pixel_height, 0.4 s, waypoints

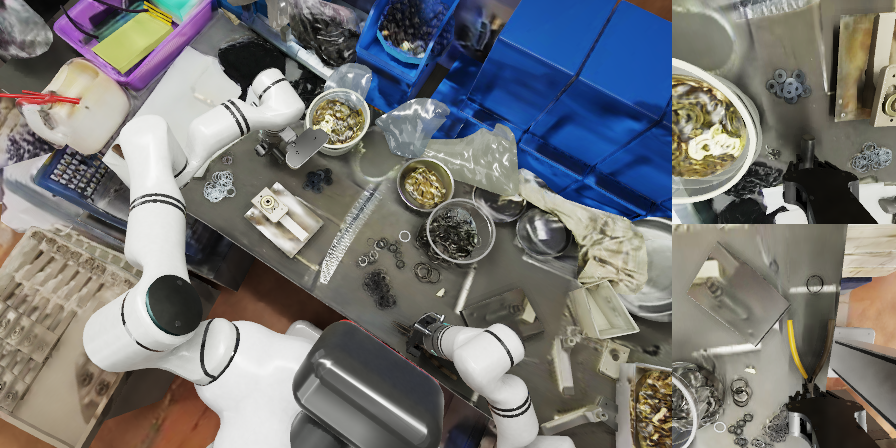R 163 894 5, -16 98 8, -50 0 -87, 14. L -156 896 441, -18 97 18, -72 0 -69, 23. Camera 933, 0 96 27, 100 0 0

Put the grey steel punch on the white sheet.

R412333029500500500486 L227139063501500500485
